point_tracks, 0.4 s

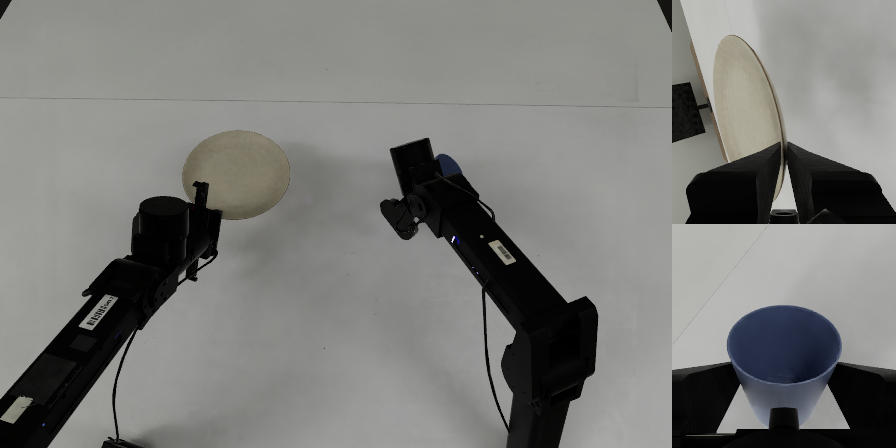R 185 -81 924, 27 -23 93, 60 80 2, 67. L -201 -15 845, 22 -40 89, -24 86 45, 5. Camera 850, 0 -51 -86
0: (428.9, 191.4, 0.812)
1: (421.2, 161.8, 0.923)
2: (449.4, 199.3, 0.924)
10: (183.3, 246.3, 0.738)
11: (216.8, 221.6, 0.851)
12: (218.8, 208.7, 0.839)

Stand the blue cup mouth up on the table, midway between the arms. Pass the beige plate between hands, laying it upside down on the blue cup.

0: (362.4, 198.5, 0.824)
1: (367.7, 167.0, 0.927)
2: (390.7, 177.3, 0.923)
10: (142.5, 274.1, 0.680)
11: (179.8, 234.0, 0.787)
12: (181.8, 224.1, 0.776)
